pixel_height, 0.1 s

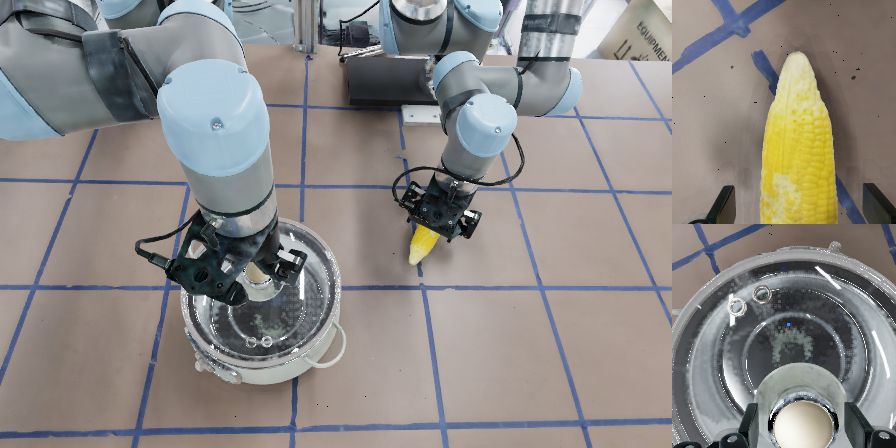R -77 516 213, 0 100 0, -93 0 37, 58. L 236 683 389, 1 100 1, -87 0 48, 85. Camera 707, 5 87 50, 100 -6 0

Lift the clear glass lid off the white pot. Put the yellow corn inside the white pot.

R259273190500500500501 L429229020500500500500
